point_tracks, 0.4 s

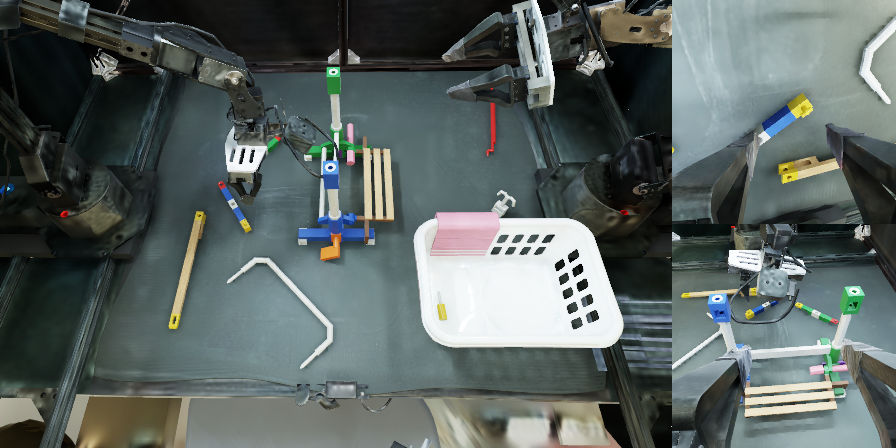R 156 -201 535, -94 10 34, 8 -88 47, 59. L -154 -61 720, -1 69 73, 2 73 -69, 45. Camera 674, -2 -50 -87
0: (554.2, 51.5, 0.495)
1: (455.3, 95.1, 0.517)
2: (451.6, 53.3, 0.554)
10: (239.3, 132.8, 0.633)
11: (247.7, 202.3, 0.698)
12: (252.3, 178.1, 0.742)

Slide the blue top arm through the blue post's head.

0: (548.1, 54.0, 0.499)
1: (450.5, 97.8, 0.522)
2: (447.2, 56.5, 0.560)
10: (239.6, 152.3, 0.620)
11: (233.1, 214.3, 0.696)
12: (248.1, 188.0, 0.736)
